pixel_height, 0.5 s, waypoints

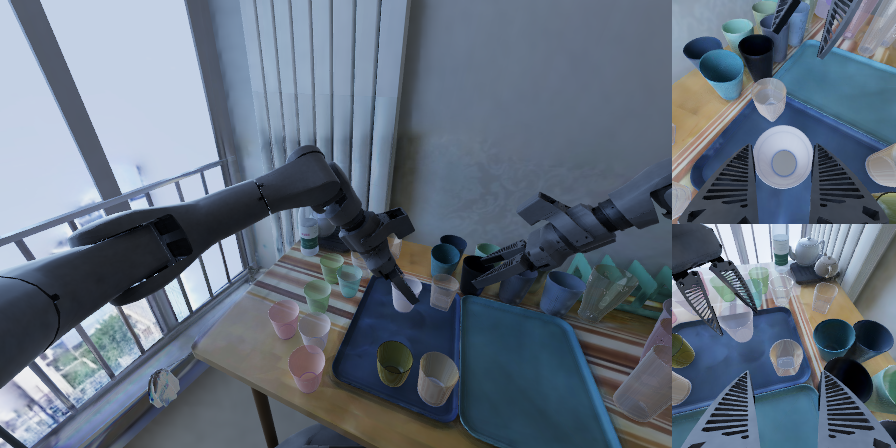R 351 422 505, -51 79 35, 57 1 82, 89. L 171 467 502, 56 82 9, 16 0 -99, 79. Base. Camera 580, 0 50 87, 100 0 0

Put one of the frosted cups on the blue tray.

R484271157500500500501 L412287112499500500494 B500500500
